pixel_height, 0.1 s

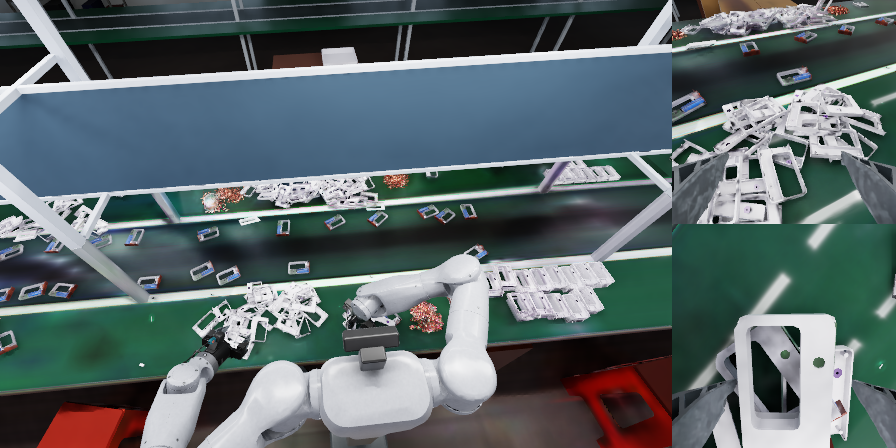R 53 1179 452, -14 98 16, -70 -21 69, 81. L -356 1029 352, 26 57 78, 95 0 -32, 83. Camera 1224, -2 78 62, 100 2 0

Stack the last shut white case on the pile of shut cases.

R356320042500500500469
